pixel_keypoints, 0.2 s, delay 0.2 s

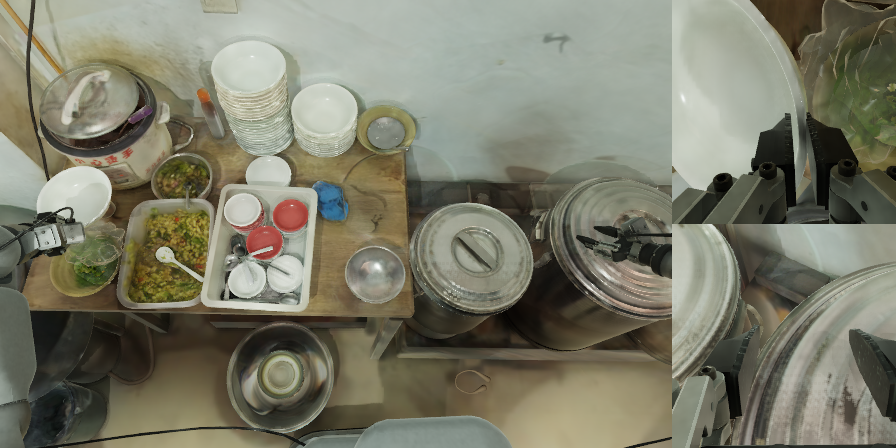R 610 23 1056, -34 -28 90, 88 -43 20, 54. L -602 8 1005, -12 -13 98, 16 98 15, 7. Camera 1095, 0 -42 -91

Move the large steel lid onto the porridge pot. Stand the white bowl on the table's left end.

R770543511712535506735510510 L186509511217505508214493509
